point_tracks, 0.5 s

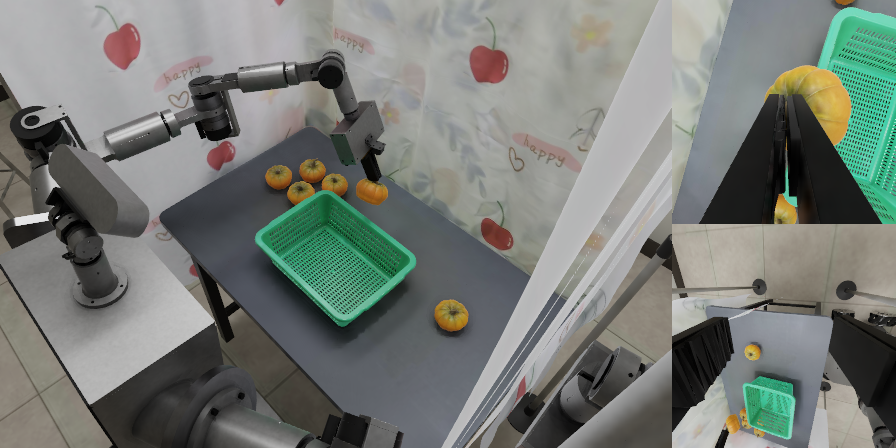R 287 266 649, 20 48 86, -66 71 -24, 72. L 93 -123 1201, 34 75 57, -50 66 -56, 2. Camera 1065, 0 -65 -76
0: (570.3, 410.3, 0.546)
1: (570.7, 396.3, 0.659)
2: (531.9, 452.0, 0.638)
10: (358.4, 132.6, 1.133)
11: (371.5, 176.9, 1.195)
12: (375.6, 171.5, 1.207)

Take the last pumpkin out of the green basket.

0: (570.3, 410.3, 0.546)
1: (570.6, 396.4, 0.659)
2: (531.9, 452.0, 0.638)
10: (343.8, 148.2, 1.290)
11: (359.0, 182.1, 1.365)
12: (359.6, 177.2, 1.378)
